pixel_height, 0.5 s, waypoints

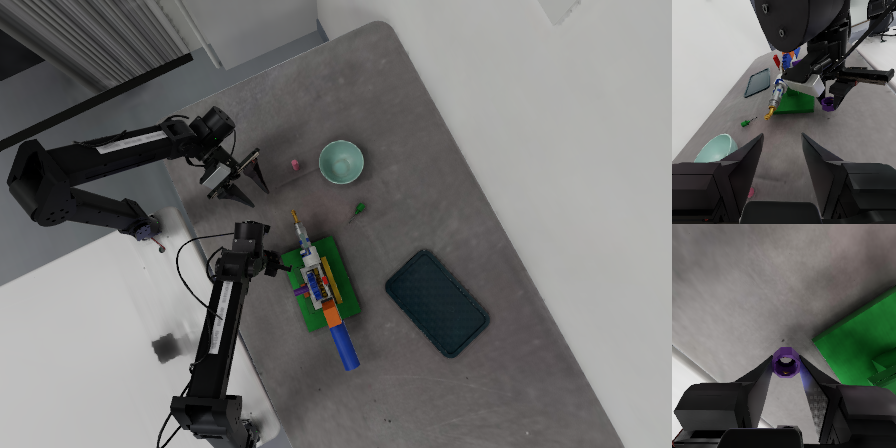R -195 891 6, -2 100 8, 96 4 -27, 33. L -193 811 157, 66 42 -62, -75 38 -55, 49. Camera 936, 0 99 11, 100 0 0

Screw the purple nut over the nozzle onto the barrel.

R257260094531523511467 L248219152491539501500
